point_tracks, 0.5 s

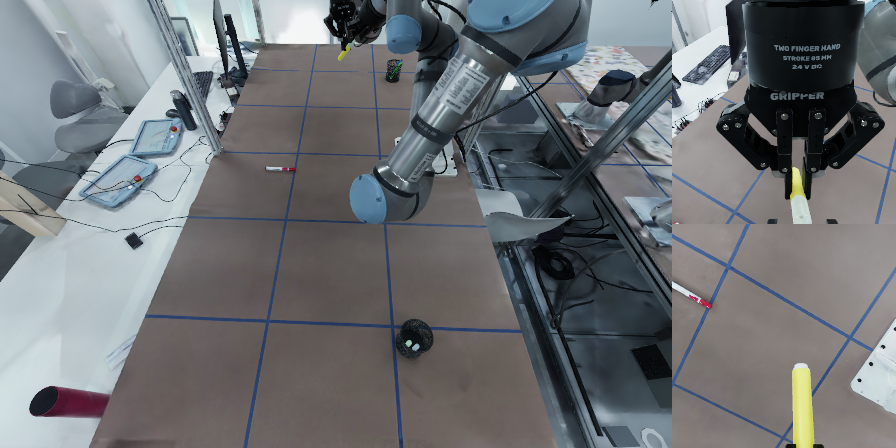R 33 -588 935, 12 75 65, 89 -38 26, 14. L 62 -570 860, -32 -10 94, 89 -38 26, 34. Camera 923, 0 -58 -82
0: (342.0, -0.4, 0.856)
1: (341.5, 46.7, 0.930)
2: (350.4, 44.5, 0.939)
10: (373.9, 12.3, 0.747)
11: (364.0, 34.5, 0.867)
12: (348.4, 38.1, 0.853)

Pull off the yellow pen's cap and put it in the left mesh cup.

0: (342.0, -0.4, 0.856)
1: (343.3, 46.2, 0.932)
2: (348.6, 44.9, 0.938)
10: (369.2, 18.8, 0.775)
11: (355.5, 40.6, 0.891)
12: (349.9, 41.9, 0.885)
